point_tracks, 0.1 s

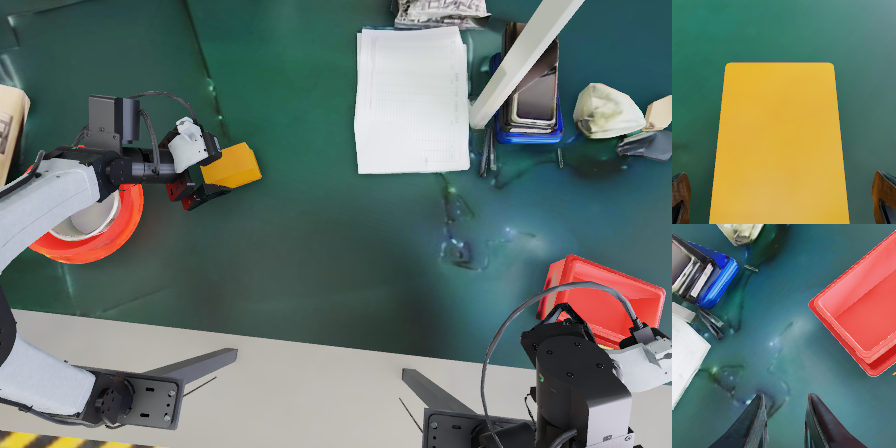R 294 119 521, 42 -48 77, 54 81 22, 21. L -216 -102 745, 66 -9 75, 35 91 -20, 89. Camera 750, 0 -22 -98
0: (568.5, 393.8, 0.429)
1: (560.2, 305.5, 0.517)
2: (573.8, 330.3, 0.526)
10: (151.1, 166.4, 0.655)
11: (225.7, 194.5, 0.734)
12: (208.1, 141.4, 0.756)

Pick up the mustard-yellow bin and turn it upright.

0: (555.7, 407.4, 0.427)
1: (537.7, 307.3, 0.509)
2: (557.6, 329.0, 0.521)
10: (151.1, 166.4, 0.655)
11: (225.8, 194.8, 0.734)
12: (208.0, 141.0, 0.756)
